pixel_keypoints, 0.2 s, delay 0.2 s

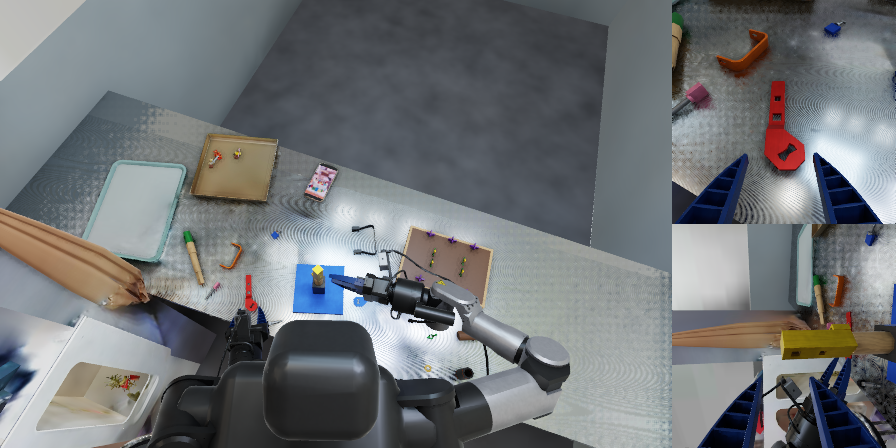R -4 154 1013, -95 -21 23, 13 42 90, 38. L -268 274 1153, -12 -56 82, 99 -11 7, 54. Camera 1193, 2 -43 -90

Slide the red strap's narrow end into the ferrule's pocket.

R541600500497578496500588503 L412672510426624509405627509
